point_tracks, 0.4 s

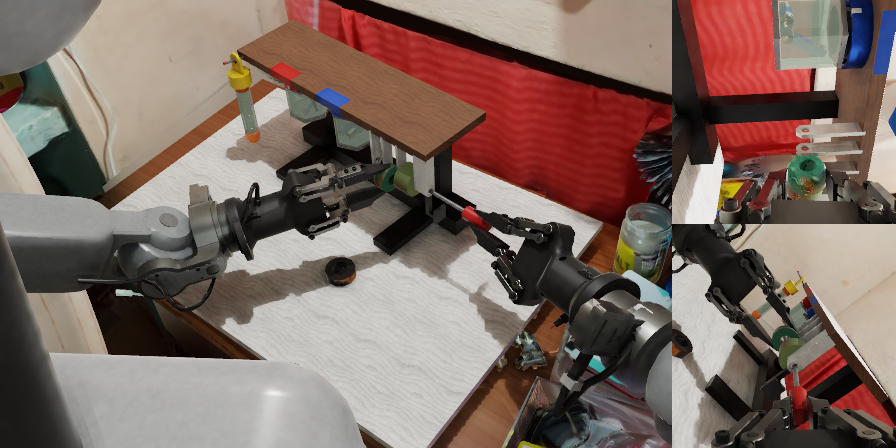R 158 -5 803, -48 -45 76, 36 -88 -30, 15. L 57 -55 872, 95 -31 5, -18 -65 -73, 33. Camera 736, -12 -70 -70
0: (553.9, 273.6, 0.712)
1: (471.3, 233.4, 0.808)
2: (484.4, 205.5, 0.797)
10: (288.3, 209.3, 0.867)
11: (380.0, 162.7, 0.853)
12: (385.8, 193.6, 0.892)

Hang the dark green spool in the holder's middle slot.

0: (553.9, 273.6, 0.712)
1: (474.2, 227.5, 0.806)
2: (481.7, 211.6, 0.800)
10: (288.9, 208.1, 0.869)
11: (381.1, 164.5, 0.856)
12: (386.1, 191.3, 0.890)
